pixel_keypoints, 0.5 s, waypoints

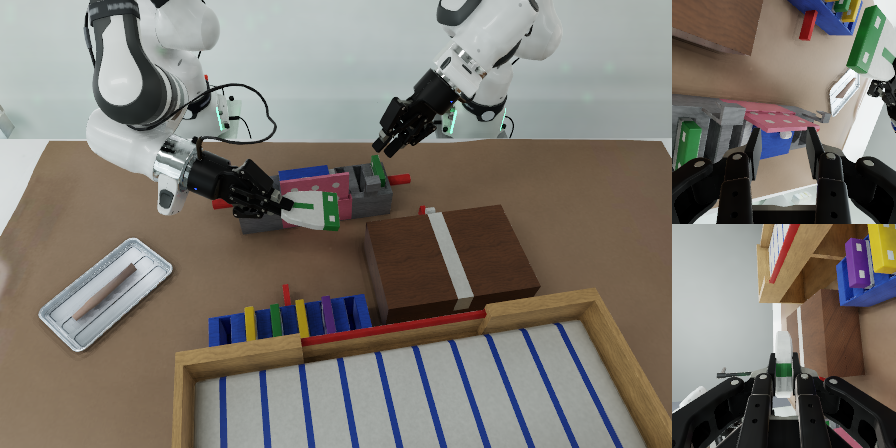R -89 -29 806, 92 39 2, -26 57 78, 17. L 93 -146 899, -64 67 39, -61 -13 -78, 40. Camera 860, 0 -60 -80

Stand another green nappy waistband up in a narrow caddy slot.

R393447509459462497459473482 L594362508537406449542430459
